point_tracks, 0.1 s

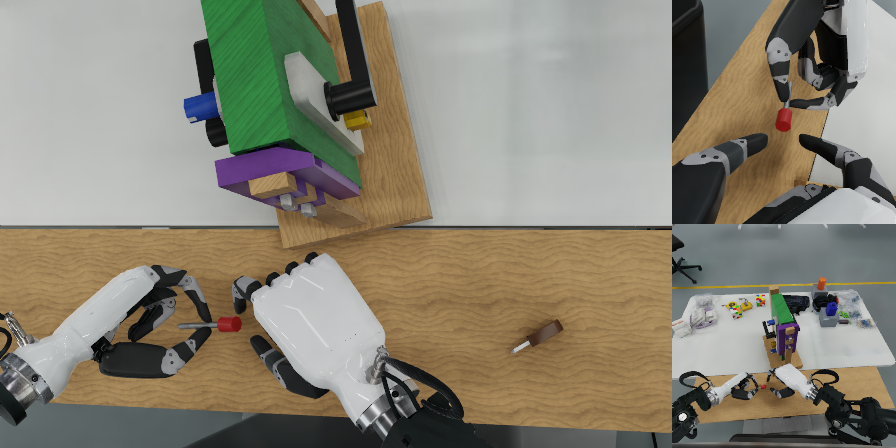R -80 91 758, -57 7 82, -41 -89 -21, 25, tips -3 113 204, -4 159 210, -13 120 143, -34 125 144, -52 130 146. L -118 97 798, 93 19 31, 9 -95 29, 4, tips 11 123 202, 12 149 206, 20 119 144, 41 125 145, 59 131 146. Camera 859, -21 -8 -97
0: (321.3, 329.7, 0.661)
1: (257.3, 346.5, 0.763)
2: (235.9, 303.5, 0.754)
3: (-0.003, 0.113, 0.204)
4: (-0.004, 0.159, 0.210)
5: (-0.013, 0.120, 0.143)
6: (-0.034, 0.125, 0.144)
7: (-0.052, 0.130, 0.146)
10: (81.4, 306.3, 0.761)
11: (212.9, 313.8, 0.802)
12: (209.4, 338.8, 0.795)
13: (0.011, 0.123, 0.202)
14: (0.012, 0.149, 0.206)
15: (0.020, 0.119, 0.144)
16: (0.041, 0.125, 0.145)
17: (0.059, 0.131, 0.146)

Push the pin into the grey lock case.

0: (316.7, 332.2, 0.666)
1: (256.9, 350.3, 0.771)
2: (231.7, 300.9, 0.759)
3: (-0.003, 0.114, 0.204)
4: (-0.004, 0.158, 0.209)
10: (84.8, 303.8, 0.761)
11: (215.0, 315.1, 0.804)
12: (211.9, 335.8, 0.798)
13: (0.011, 0.123, 0.203)
